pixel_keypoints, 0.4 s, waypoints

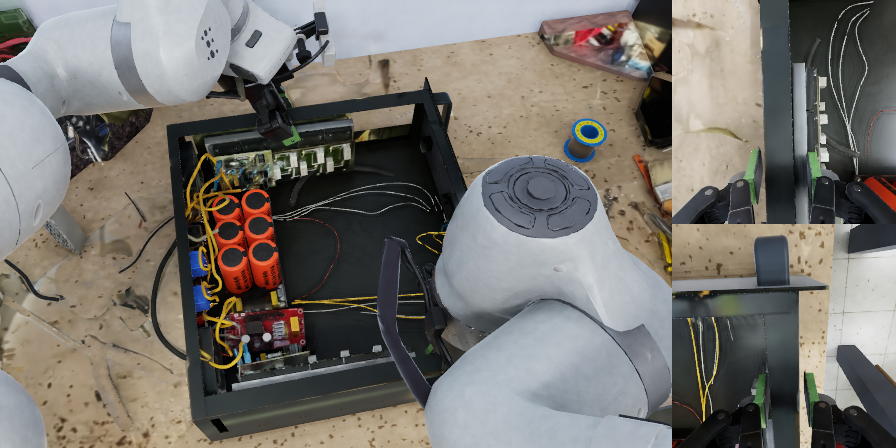R 118 155 674, -1 51 86, 20 85 -50, 34. L -65 -137 838, 33 38 87, 20 87 -45, 42. Camera 771, 0 -49 -87

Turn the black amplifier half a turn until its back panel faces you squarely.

R629652499598663506618760493 L417268502460380498452316505
